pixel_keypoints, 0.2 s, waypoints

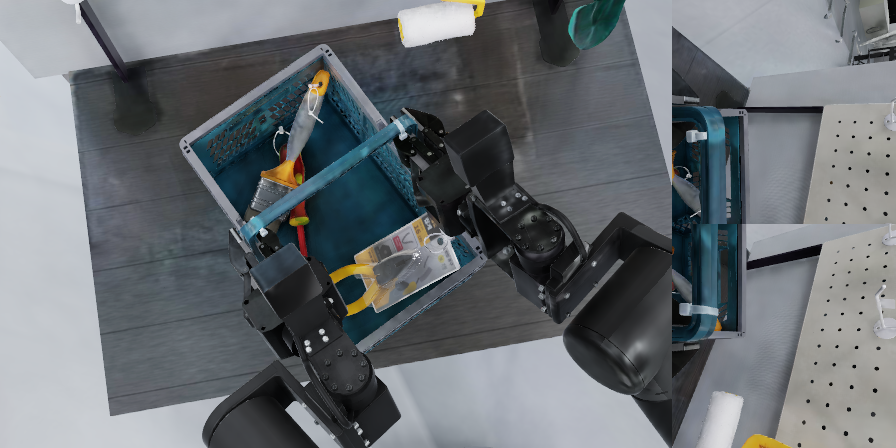R 72 -95 895, -51 -61 61, 81 -57 12, 7. L -86 18 879, -50 -61 61, 82 -56 12, 8. Camera 1133, 0 -21 -98

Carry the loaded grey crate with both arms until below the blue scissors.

R633498510555399509570382508 L463681507413548506397564507
